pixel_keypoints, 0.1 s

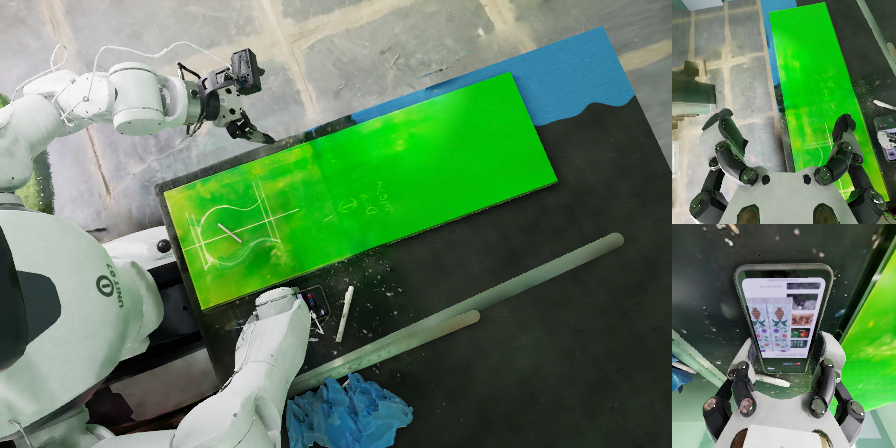R -101 206 1134, -1 14 99, -33 -94 12, 79. L -129 -222 929, 79 -9 60, 21 97 -14, 120. Camera 1162, 1 -14 -99

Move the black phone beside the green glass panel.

R453634500463657501452604499
